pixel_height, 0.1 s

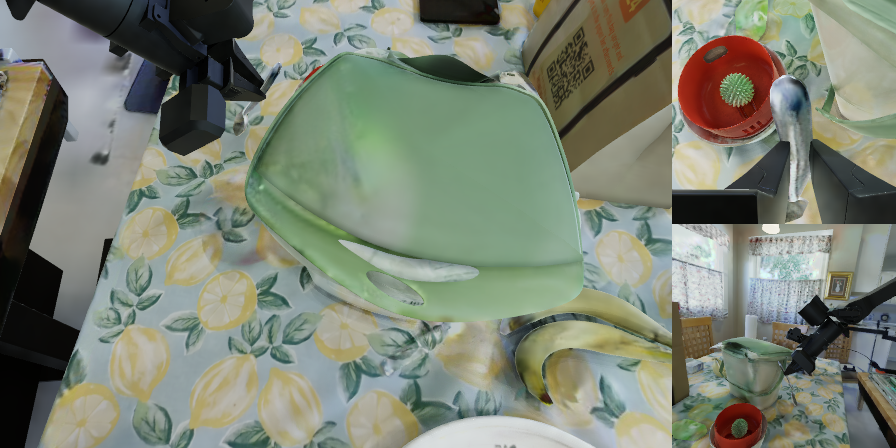R -82 336 328, 61 78 16, 6 16 -99, 8. Camera 532, 1 89 45, 100 -1 0

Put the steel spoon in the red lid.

R275068201491479495492
